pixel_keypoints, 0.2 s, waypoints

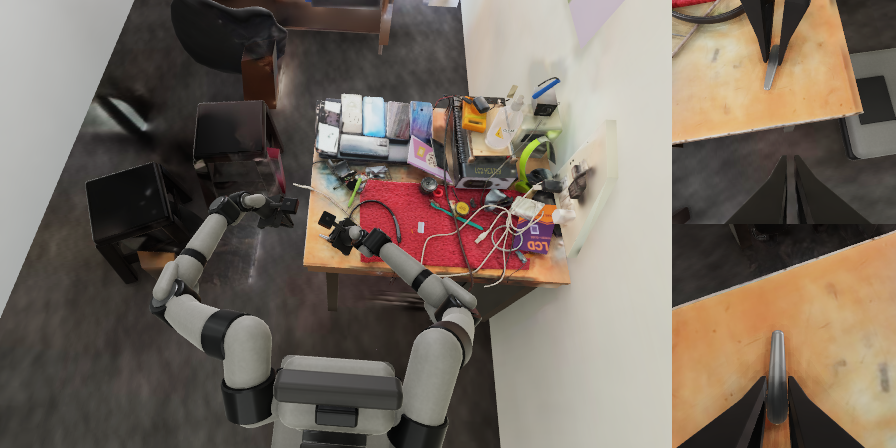R -16 47 1321, -57 11 81, 41 -82 39, 14. L -141 2 1254, 60 46 65, -20 88 -43, 5. Camera 1226, 1 -43 -90

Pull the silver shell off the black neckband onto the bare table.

R518517500494526501496517499 L426473500453509498455494502
